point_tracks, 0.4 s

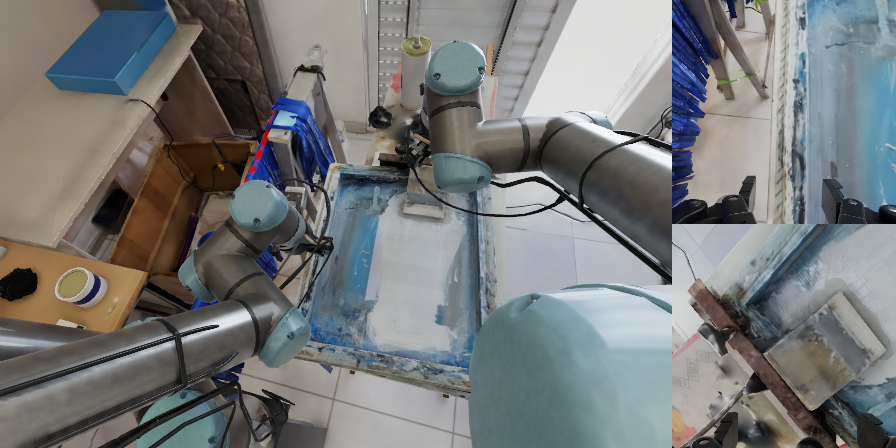R 216 -164 758, 18 15 97, -75 66 4, 88. L -60 60 783, 18 29 94, 97 9 -21, 53. Camera 752, -13 -52 -84
0: (440.0, 127.2, 0.641)
1: (452.0, 133.8, 0.756)
2: (414.9, 166.2, 0.760)
10: (294.5, 236.8, 0.670)
11: (325.3, 251.9, 0.775)
12: (294.7, 248.3, 0.790)

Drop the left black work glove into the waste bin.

0: (427.6, 101.6, 0.691)
1: (439.0, 112.8, 0.808)
2: (402.9, 140.9, 0.810)
10: (294.5, 236.8, 0.670)
11: (325.3, 251.8, 0.775)
12: (294.8, 248.3, 0.790)
